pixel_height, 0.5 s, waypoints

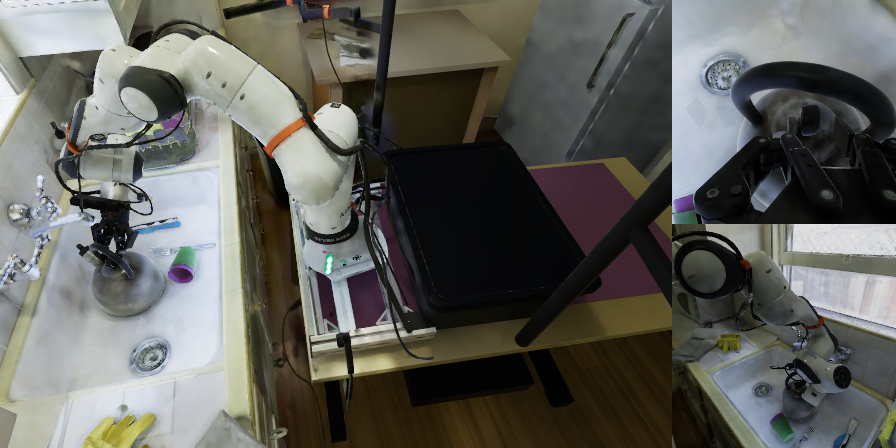R -647 898 646, -15 71 -69, -98 1 22, 41. Camera 1058, 0 76 65, 100 0 0

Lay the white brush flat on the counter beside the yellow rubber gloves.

R114235196507516494511
